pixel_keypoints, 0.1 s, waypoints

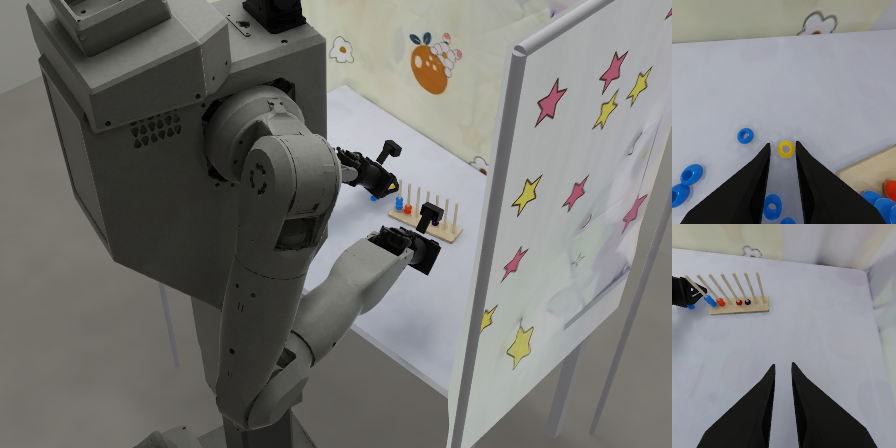R 202 63 1986, 45 8 89, 79 43 -44, 19. L 143 -100 2351, 60 18 78, 59 56 -59, 29. Base. Camera 1563, 0 -72 -69

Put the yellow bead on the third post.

R571539500584536501601550500 L529427500559448502550437499 B499500500
